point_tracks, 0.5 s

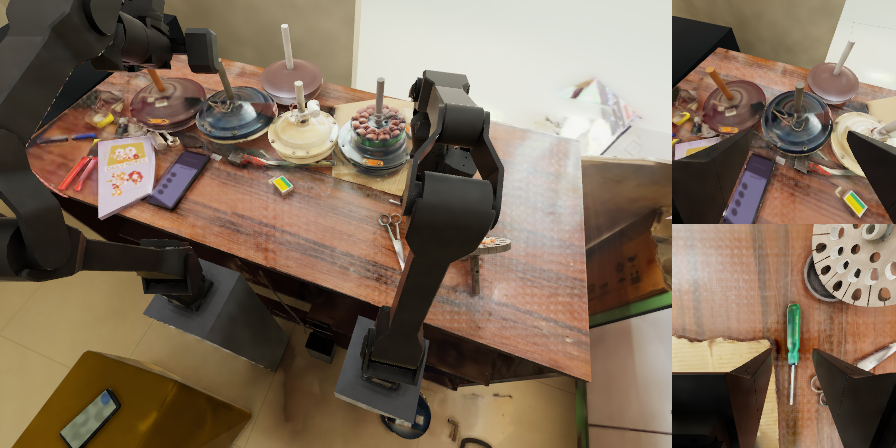R 201 -61 653, 26 58 77, -42 79 -45, 36. L -284 -298 557, 1 -31 95, 100 2 -1, 86. Camera 605, 0 -50 -87
0: (428.5, 152.7, 0.560)
1: (433.7, 185.7, 0.665)
2: (426.4, 205.4, 0.640)
10: (138.7, 44.3, 0.443)
11: (209.0, 60.9, 0.556)
12: (151.1, 59.9, 0.557)

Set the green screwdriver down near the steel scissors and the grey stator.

0: (433.0, 133.9, 0.528)
1: (437.6, 172.1, 0.633)
2: (430.1, 192.0, 0.607)
10: (138.7, 44.3, 0.443)
11: (208.9, 60.9, 0.556)
12: (151.0, 59.9, 0.557)
